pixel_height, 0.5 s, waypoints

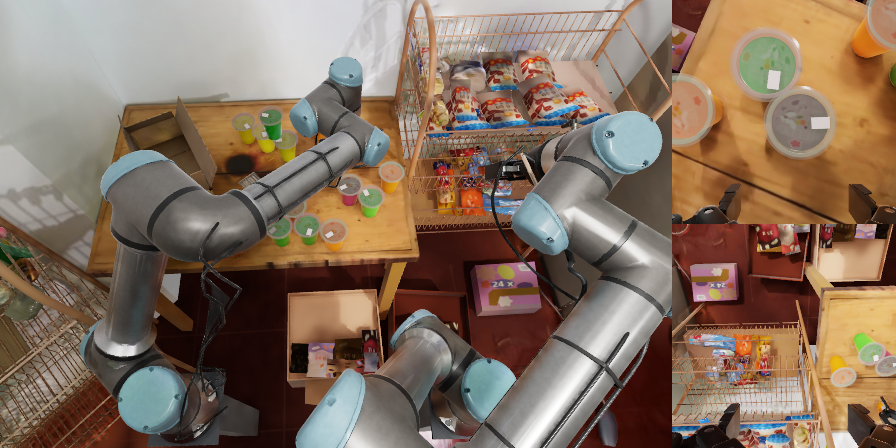R 347 657 470, -2 88 47, -100 -1 -3, 88. L 21 926 724, 0 100 0, -90 0 -44, 87. Camera 1066, 0 88 48, 100 0 0

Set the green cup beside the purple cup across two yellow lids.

L373194102500500500501
